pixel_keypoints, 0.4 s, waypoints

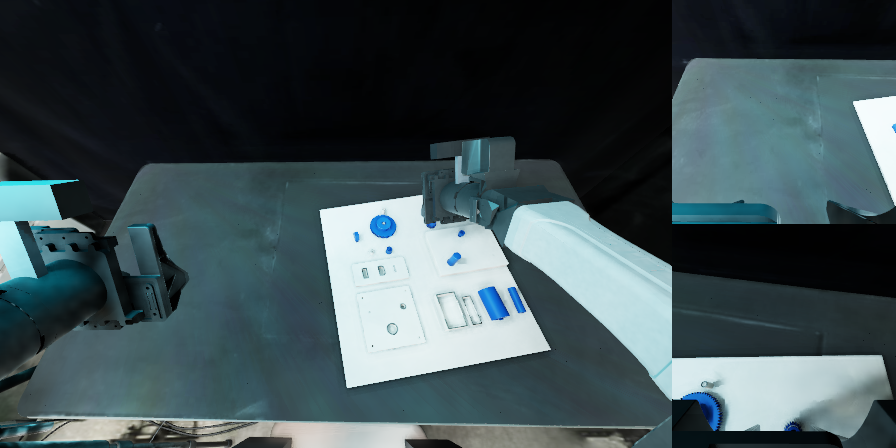R 216 -26 576, -8 -21 97, 99 -13 5, 45. L -235 73 335, 0 -30 95, 100 -2 -1, 74. Camera 552, -2 -51 -86

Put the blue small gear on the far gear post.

R630507512587494511612489511 L223692501354584500282586501
